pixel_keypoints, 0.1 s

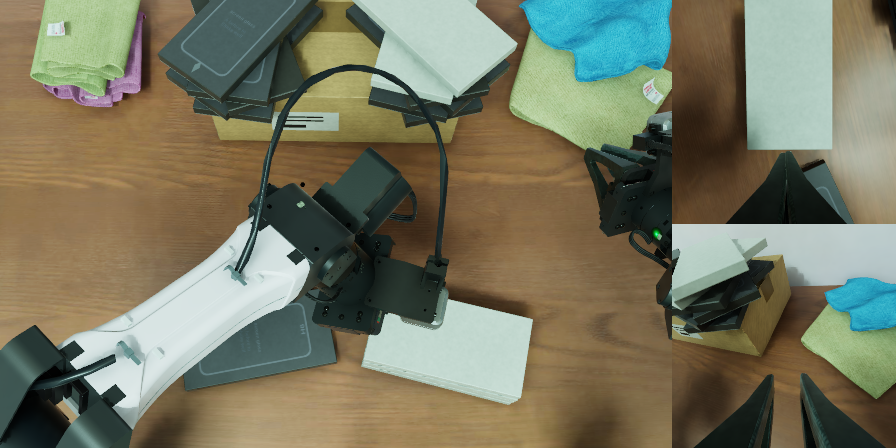R 299 -76 797, -36 -65 67, 93 -21 30, 17. L 51 91 793, 40 40 82, -26 91 -32, 0. Camera 904, 0 -35 -94

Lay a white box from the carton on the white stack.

R830443528746330494767341519 L509570510546640508551614509
